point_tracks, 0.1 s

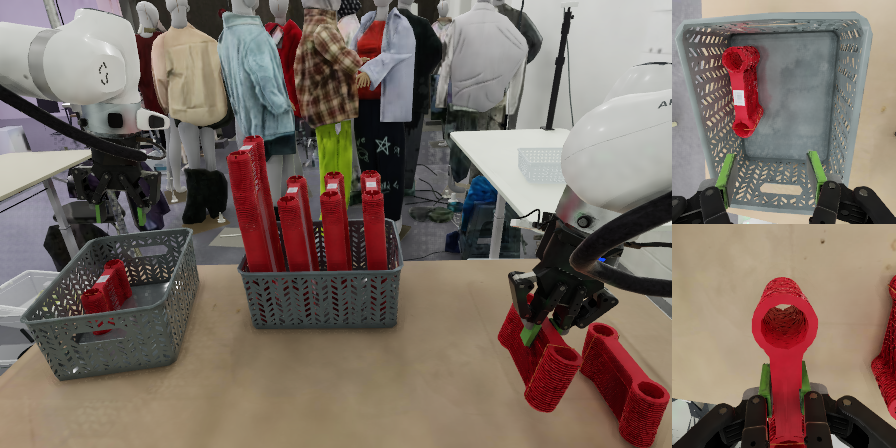R 275 152 547, -17 89 43, 98 18 3, 18. L -399 -8 754, -12 91 39, 99 7 15, 61. Camera 507, -5 -90 -42
0: (577.0, 261.5, 0.496)
1: (525.4, 334.3, 0.547)
2: (552.8, 339.1, 0.548)
10: (116.2, 156.9, 0.707)
11: (144.7, 221.5, 0.760)
12: (98.6, 218.4, 0.747)

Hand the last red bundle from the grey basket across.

0: (581.5, 271.3, 0.503)
1: (547.8, 345.3, 0.555)
2: (562.6, 346.3, 0.554)
10: (116.1, 179.6, 0.744)
11: (135.0, 240.6, 0.798)
12: (90.6, 233.5, 0.780)
